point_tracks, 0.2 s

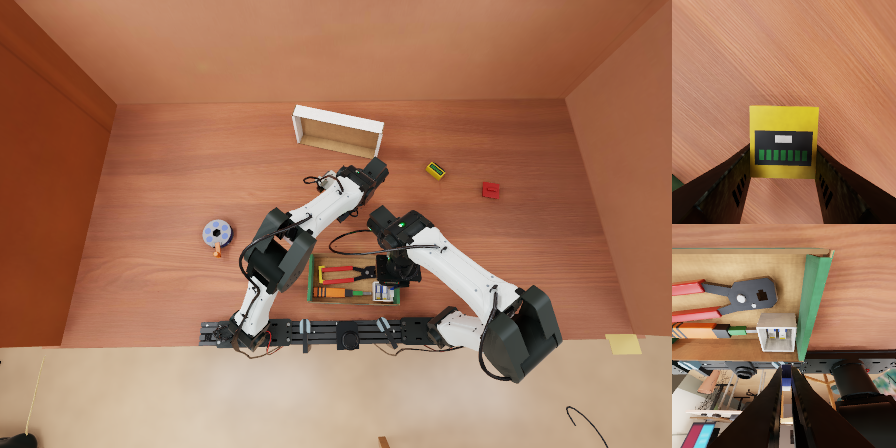R 144 155 767, -2 61 79, 100 4 -1, 9. L 13 -55 895, -21 7 98, 70 -69 20, 56. Camera 878, 0 -30 -95
0: (400.9, 260.1, 0.672)
1: (386.2, 283.9, 0.767)
2: (397.7, 284.4, 0.767)
10: (350.7, 199.6, 0.777)
11: (349.2, 197.2, 0.902)
12: (331.6, 214.1, 0.887)

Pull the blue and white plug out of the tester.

0: (401.7, 260.9, 0.669)
1: (388.6, 284.3, 0.765)
2: (396.3, 284.6, 0.765)
10: (349.6, 204.1, 0.793)
11: (342.0, 205.5, 0.913)
12: (334.0, 213.2, 0.905)
